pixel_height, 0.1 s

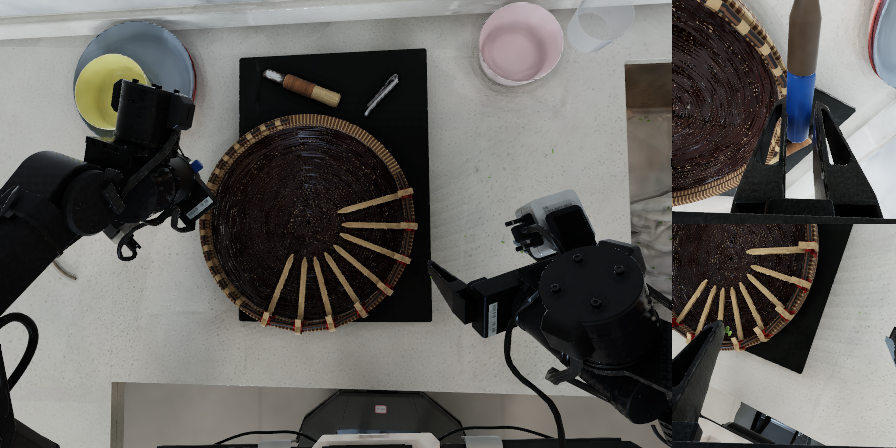R 106 480 -9, -40 80 44, 91 31 27, 100. L -251 575 102, -11 96 27, -59 -28 76, 13. Camera 706, -10 99 5, 100 10 0

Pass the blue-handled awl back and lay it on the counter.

R484257226500500500501 L180165115491483496487
